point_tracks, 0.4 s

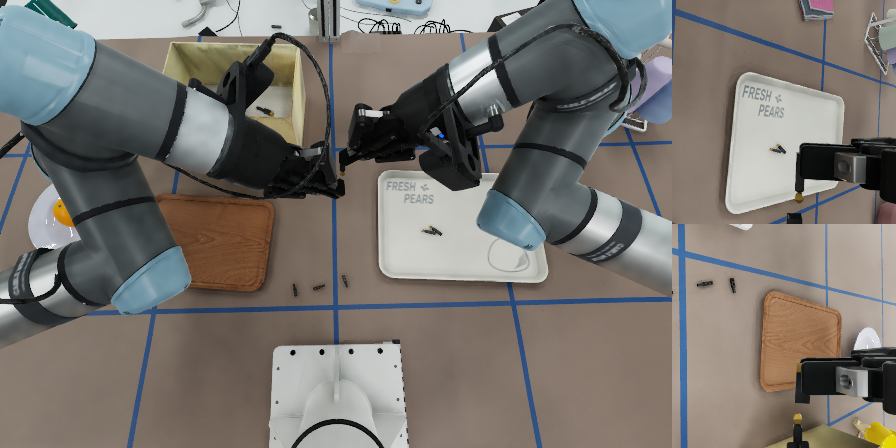R 18 -103 428, -70 23 68, -71 -21 -67, 5. L -2 -52 411, 70 20 68, 71 -25 -66, 10. Camera 648, 0 -30 -95
0: (418.3, 118.9, 0.347)
1: (353.2, 159.6, 0.437)
2: (342.0, 153.5, 0.420)
10: (262.7, 159.5, 0.329)
11: (342.0, 185.3, 0.401)
12: (327.7, 192.0, 0.421)

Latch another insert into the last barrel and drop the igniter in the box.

0: (417.4, 117.5, 0.346)
1: (350.8, 157.3, 0.433)
2: (341.7, 152.4, 0.420)
10: (264.3, 159.7, 0.328)
11: (341.7, 186.6, 0.402)
12: (332.0, 190.9, 0.416)
